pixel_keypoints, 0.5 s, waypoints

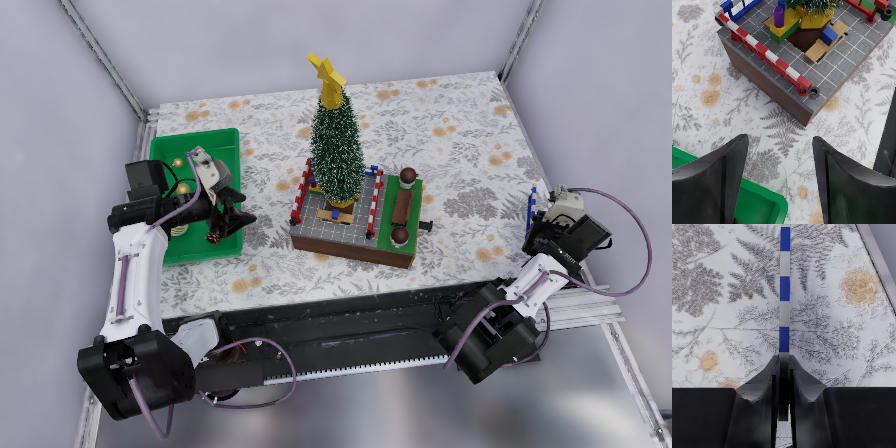R 473 26 902, 22 -42 88, 97 21 -14, 7. L -189 -36 782, 81 -24 53, 50 76 -41, 53. Camera 881, -2 -46 -89

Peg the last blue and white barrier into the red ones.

R710549477691511480700514482 L353494500419496498403454502
